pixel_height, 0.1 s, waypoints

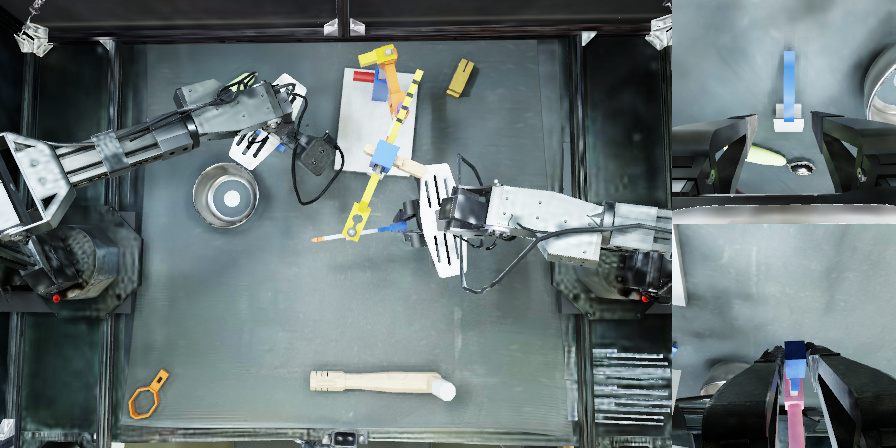R 84 709 53, -37 93 -1, 14 4 -99, 12. L -141 774 226, -16 98 13, -56 2 -83, 40. Camera 855, -2 100 8, 100 2 0

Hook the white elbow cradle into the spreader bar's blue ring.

R403226146500500500488 L263132056499499502501
